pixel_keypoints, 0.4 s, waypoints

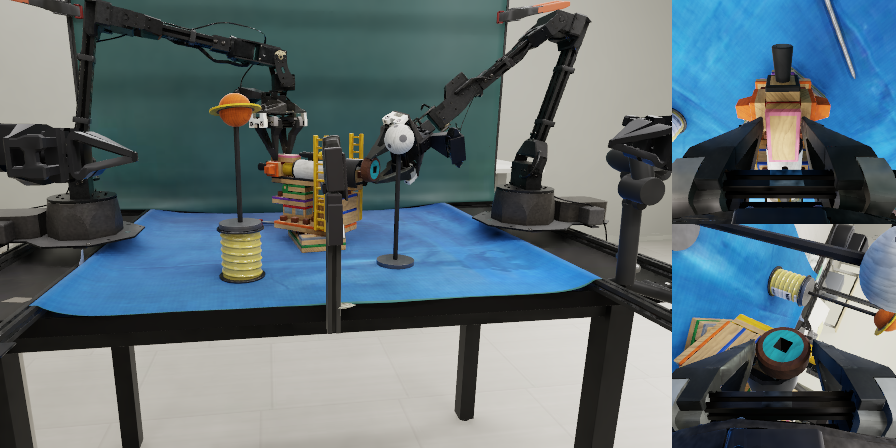R 80 -112 935, -70 57 -43, -24 -75 -62, 50. L -126 -158 1060, 0 97 23, 55 -20 81, 31. Camera 274, 0 -98 -22

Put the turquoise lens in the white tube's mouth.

R577379501544442499538406506 L443315500451395496439398504
